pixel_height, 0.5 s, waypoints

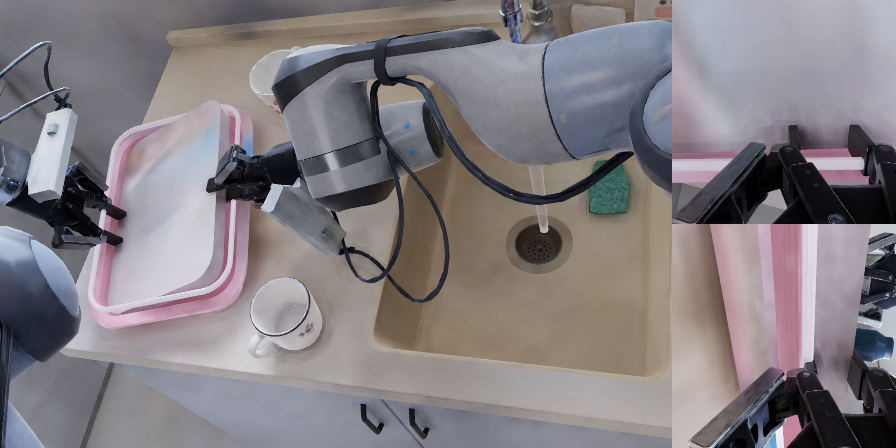R -422 777 583, -94 30 14, -31 -95 1, 29. L -615 810 576, 35 94 2, 2 1 -100, 43. Camera 856, -26 81 52, 95 31 0

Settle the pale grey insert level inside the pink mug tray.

R251188069500501506471 L133229025498501508545
